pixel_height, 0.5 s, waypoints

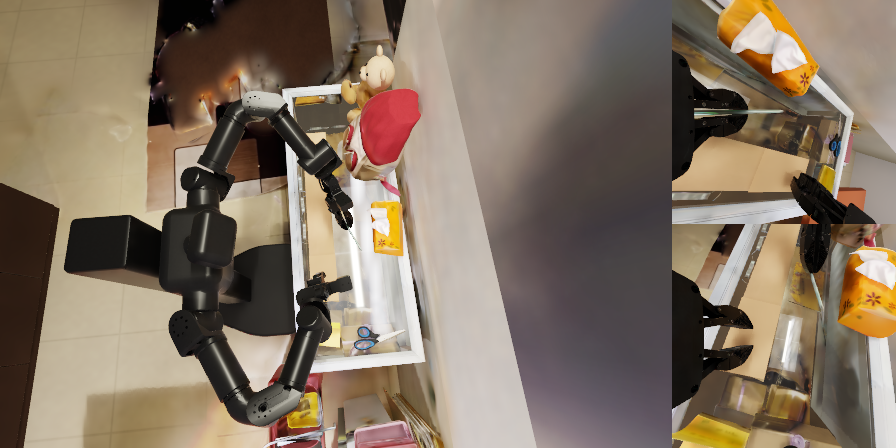R -51 1308 159, 12 95 30, 29 26 -92, 31. L 41 1309 386, 31 80 -52, -86 0 -51, 8. Camera 1356, 0 96 29, 100 0 0

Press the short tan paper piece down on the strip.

R324281047500500500501 L347226042500500501492
